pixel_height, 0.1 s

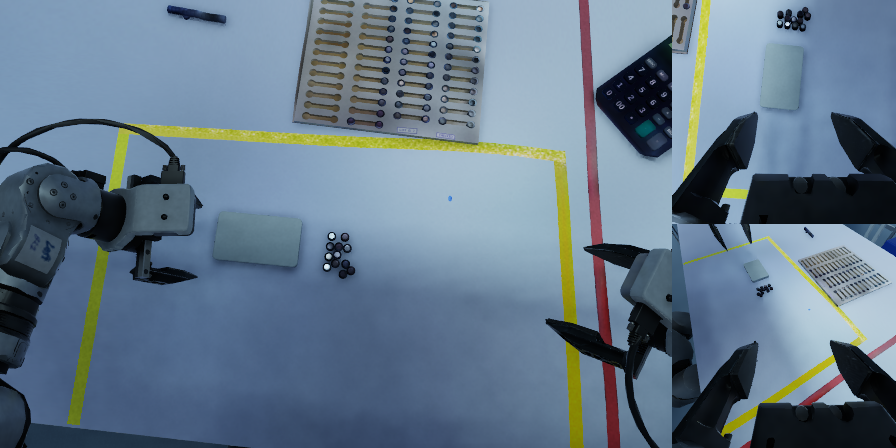R 234 560 78, -67 62 41, 53 1 85, 79. L -168 630 144, 56 83 -2, 1 -3 -100, 79. Camera 691, -1 97 25, 100 1 0

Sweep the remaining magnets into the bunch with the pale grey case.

R577288131500500500501 L177237080503494480501
